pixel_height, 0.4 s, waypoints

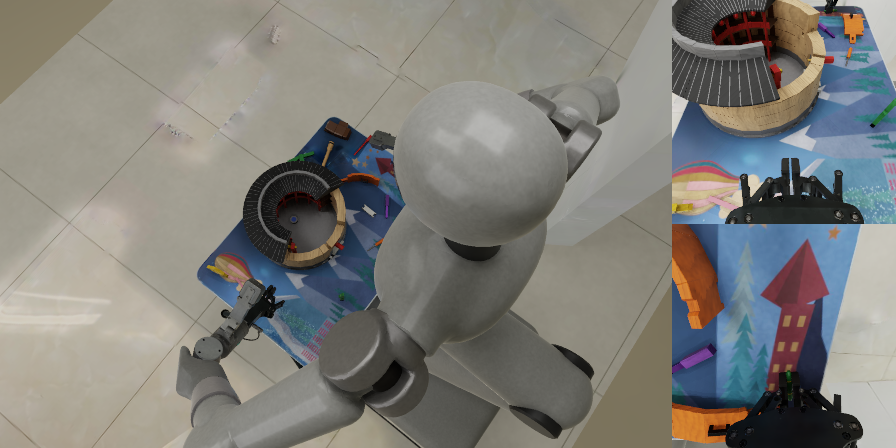R 211 1420 571, 0 100 0, 48 0 88, 5. L -163 1341 251, 45 58 68, 84 0 -54, 2. Camera 1431, 0 95 30, 100 0 0

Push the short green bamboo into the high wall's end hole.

R411181033500494500495 L271291089500500500499
